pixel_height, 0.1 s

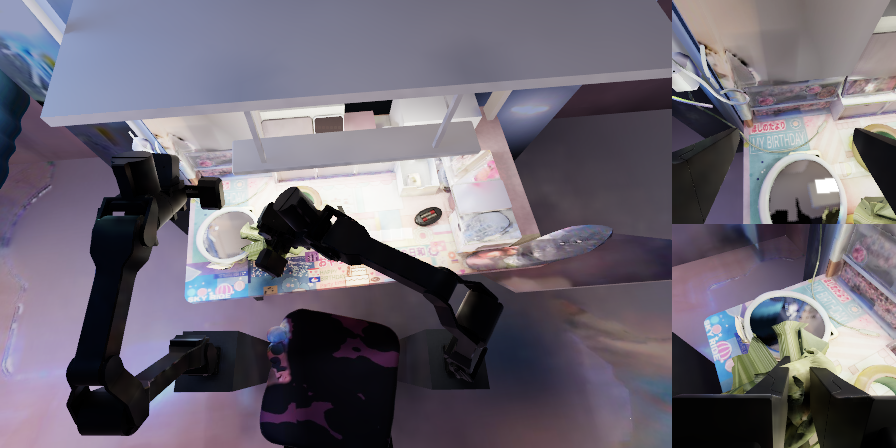R -151 722 280, -71 65 26, 36 1 93, 7. L -308 632 362, 2 65 76, 100 1 -3, 86. Camera 902, 1 92 38, 100 -1 0

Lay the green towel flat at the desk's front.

R269233176499500500493 L189181270500500500500
